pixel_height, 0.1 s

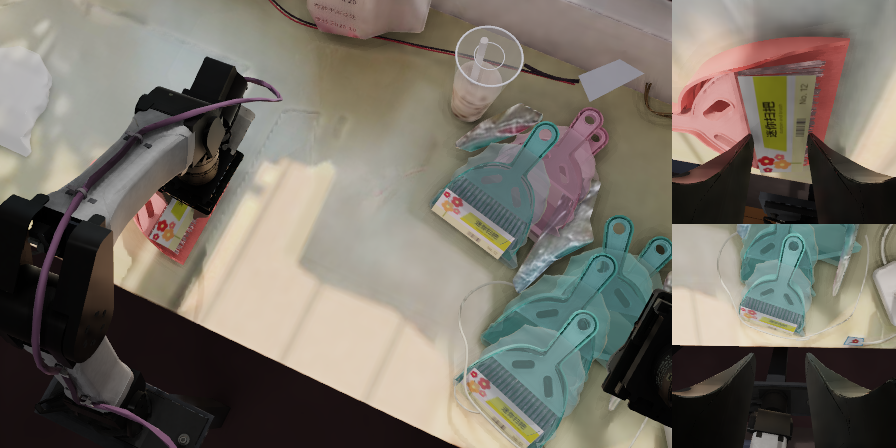R 285 653 42, 16 89 43, 91 4 -42, 37. L -215 916 289, -18 98 8, 88 20 -44, 40. Camera 952, 0 96 27, 100 0 0

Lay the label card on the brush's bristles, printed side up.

R636367299500500500499 L185203033499500500495
